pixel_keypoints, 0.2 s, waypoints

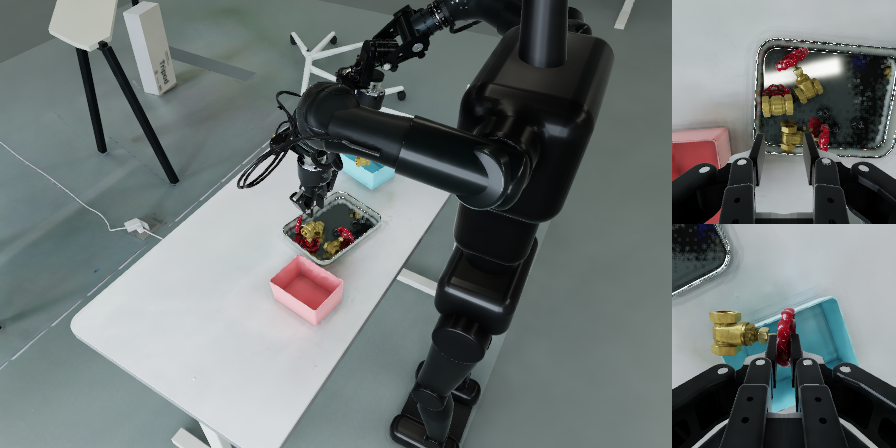R 64 -231 1406, -17 74 65, -33 -67 66, 13. L -51 -37 1193, -3 62 78, 66 -57 48, 35. Camera 956, -2 -71 -70

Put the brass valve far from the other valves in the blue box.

R536309524528367525525362519 L496426514502470511488486514
